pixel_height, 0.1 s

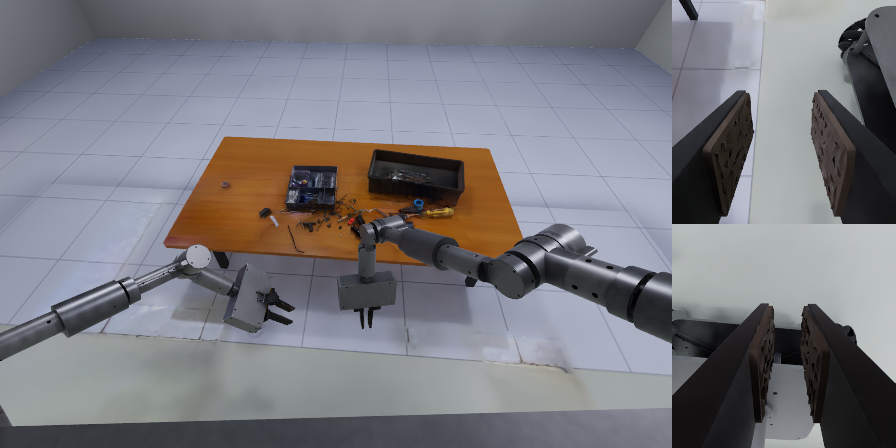R 78 863 395, 3 95 -30, 99 1 12, 13. L -138 809 392, 72 70 -5, -6 -1 -100, 29. Base. Camera 977, -1 75 66, 100 1 0

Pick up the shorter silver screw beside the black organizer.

R364326107498500500501 L288316162500503500499 B500500500
